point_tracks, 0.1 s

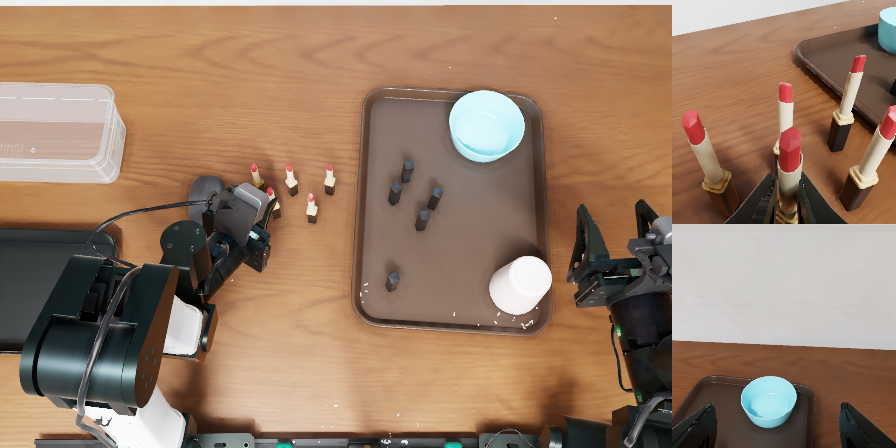R 290 -9 641, -8 -89 44, 100 -7 4, 58. L -98 -31 891, 51 -65 56, 84 50 -19, 9. Camera 908, 0 -34 -94
0: (646.4, 325.7, 0.588)
1: (575.2, 217.9, 0.639)
2: (647.8, 212.7, 0.642)
10: (218.0, 259.2, 0.824)
11: (277.2, 208.0, 0.888)
12: (260.8, 198.0, 0.893)

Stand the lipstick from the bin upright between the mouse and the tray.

0: (655.3, 326.3, 0.579)
1: (583.1, 217.4, 0.633)
2: (657.6, 213.0, 0.635)
10: (217.6, 263.2, 0.831)
11: (273.7, 211.2, 0.897)
12: (261.6, 203.9, 0.901)
